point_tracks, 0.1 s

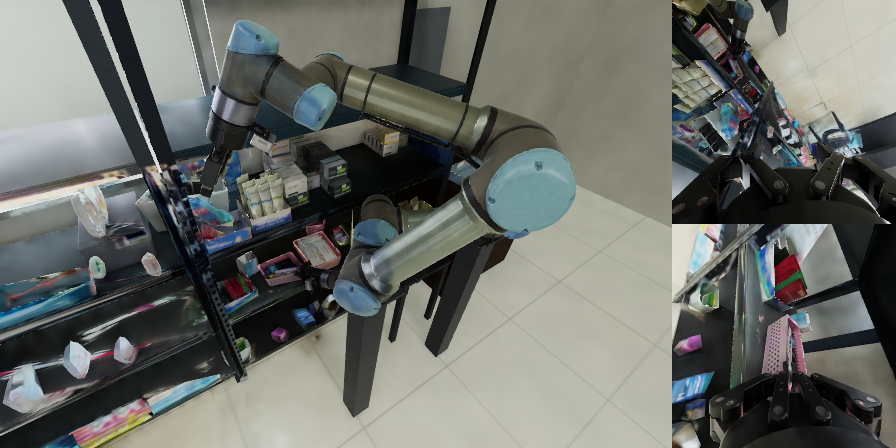R -172 222 1441, -76 -4 65, -15 -96 -22, 6. L -269 -87 690, -46 68 57, 0 64 -77, 88. Camera 785, 1 -77 -64
0: (317.0, 276.9, 1.363)
1: (298.4, 275.8, 1.444)
2: (297.4, 270.4, 1.438)
10: (226.2, 137.4, 0.622)
11: (203.8, 198.3, 0.648)
12: (218.6, 171.2, 0.731)

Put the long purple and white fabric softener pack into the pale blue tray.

0: (317.2, 275.7, 1.355)
1: (298.4, 274.0, 1.436)
2: (297.6, 269.8, 1.431)
